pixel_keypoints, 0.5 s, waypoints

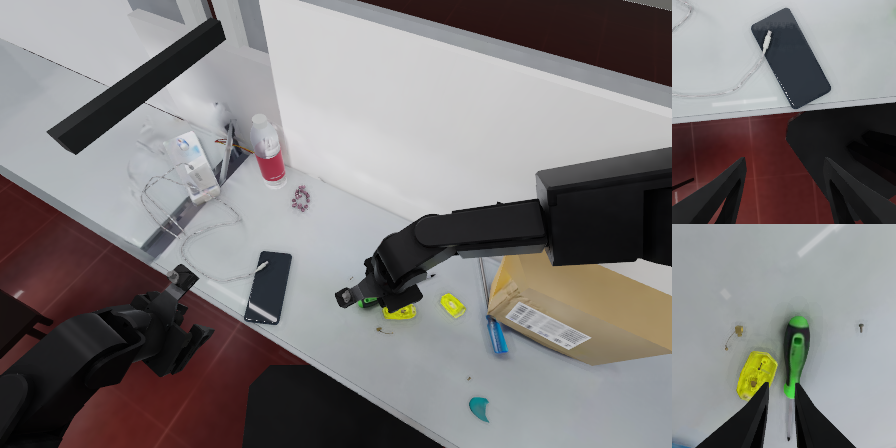R 97 141 597, -3 52 85, -39 -79 47, 19. L -234 163 492, 23 14 96, 83 50 -27, 61. Base. Camera 655, 1 -49 -87

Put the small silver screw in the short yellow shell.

R519532578522582570506556567 L294673501375667502344627500 B500500502
